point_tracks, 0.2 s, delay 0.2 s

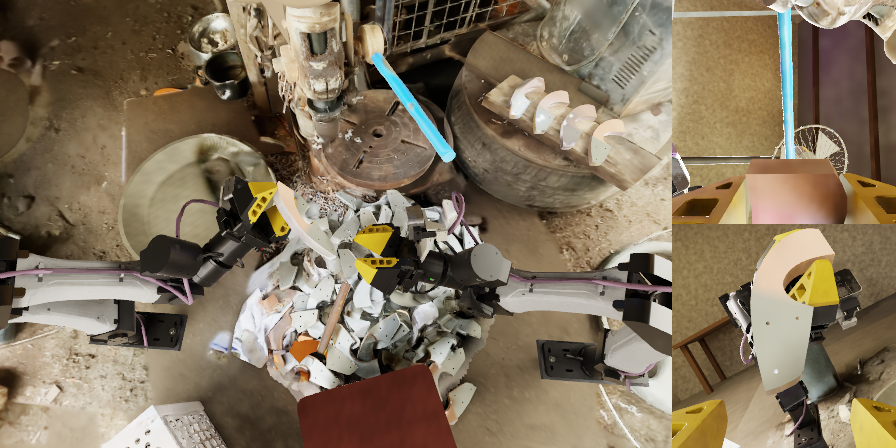R 43 44 619, -96 -24 -17, 2 -64 77, 55. L -86 -42 578, 72 -66 -21, -57 -39 -73, 39. Camera 1021, -4 -39 -92
0: (428.5, 266.4, 0.640)
1: (362.9, 267.1, 0.590)
2: (361.3, 235.5, 0.648)
10: (228.5, 247.1, 0.603)
11: (266.7, 187.9, 0.556)
12: (292.6, 204.9, 0.599)

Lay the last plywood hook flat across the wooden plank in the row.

0: (420.4, 265.4, 0.638)
1: (353.3, 271.2, 0.581)
2: (352.7, 230.8, 0.657)
10: (228.5, 247.2, 0.603)
11: (275.7, 193.9, 0.570)
12: (284.5, 199.7, 0.585)
